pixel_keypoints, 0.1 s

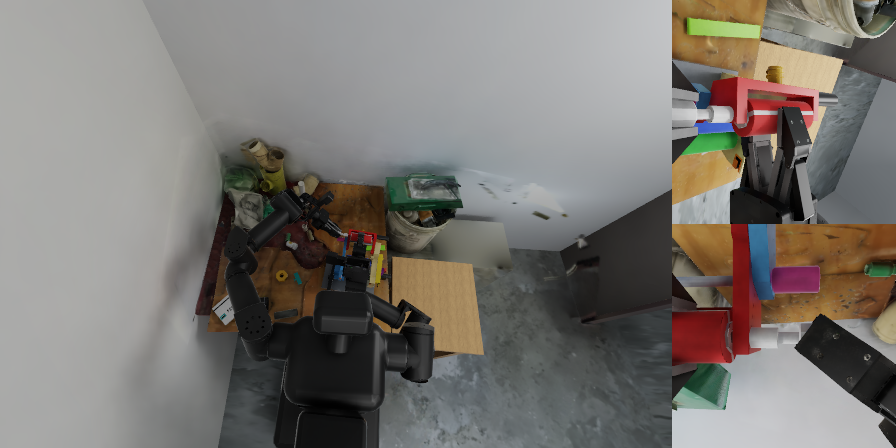R 107 63 1282, 15 -61 78, 8 -78 -62, 36. L 5 38 1290, 73 61 31, -15 59 -79, 19. Camera 1424, 2 -47 -88

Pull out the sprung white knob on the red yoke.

R522549501525525497525516506 L480488500500515506501510495
